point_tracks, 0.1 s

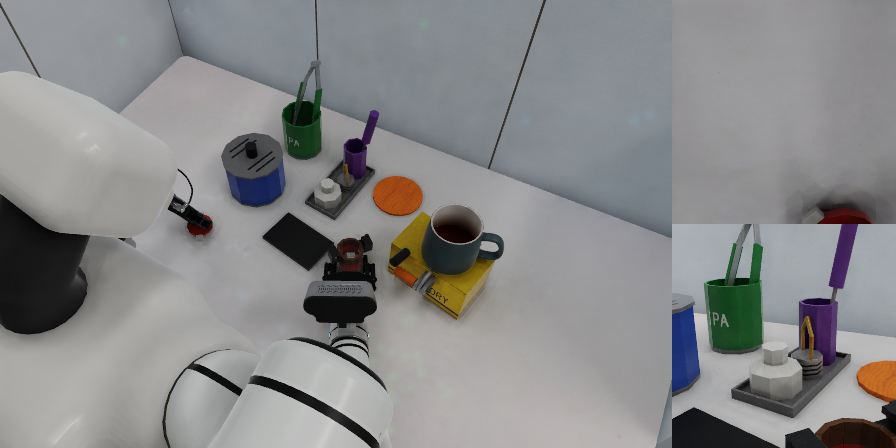R 24 67 961, 3 -57 82, 100 2 -2, 47. L -253 -12 1002, 25 28 93, -78 -50 36, 37. Camera 835, 0 -59 -81
0: (349.3, 310.0, 0.862)
1: (330.7, 262.0, 0.962)
2: (368.8, 262.8, 0.960)
10: (161.4, 196.2, 0.891)
11: (186.7, 209.7, 1.012)
12: (208.3, 225.4, 0.992)

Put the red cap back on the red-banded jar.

0: (349.4, 310.0, 0.862)
1: (344.0, 262.3, 0.961)
2: (355.8, 262.6, 0.961)
10: (161.9, 197.6, 0.893)
11: (194.2, 216.1, 1.008)
12: (201.7, 221.6, 1.000)
